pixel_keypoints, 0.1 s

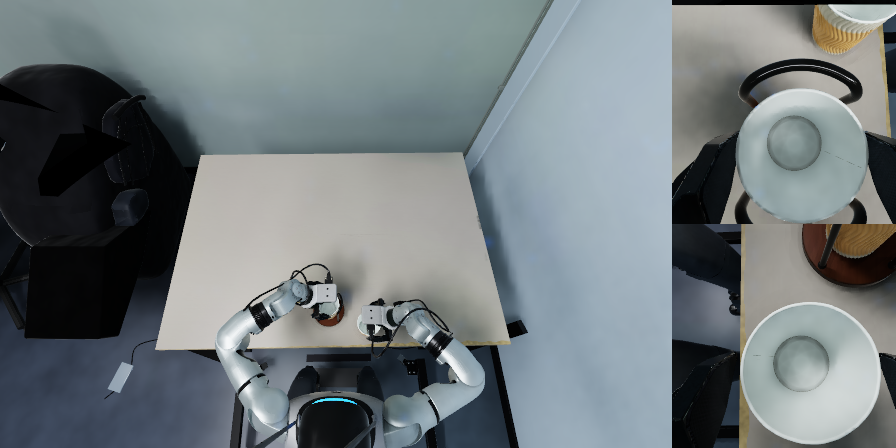R 99 300 939, -57 38 73, 1 -88 47, 81. L -23 242 939, 58 40 72, -1 88 -48, 71. Camera 1053, -1 -46 -89

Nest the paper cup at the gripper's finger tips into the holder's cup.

R561638500533672503532625498 L467605496492645495493594499
